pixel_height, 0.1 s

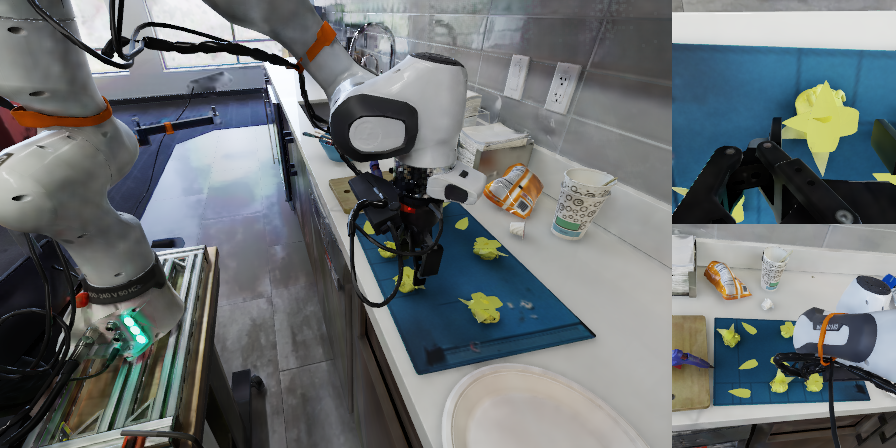R 121 402 452, -1 100 0, -21 0 98, 69. Camera 451, -2 55 83, 100 4 0

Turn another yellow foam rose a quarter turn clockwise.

R411267055500502500499
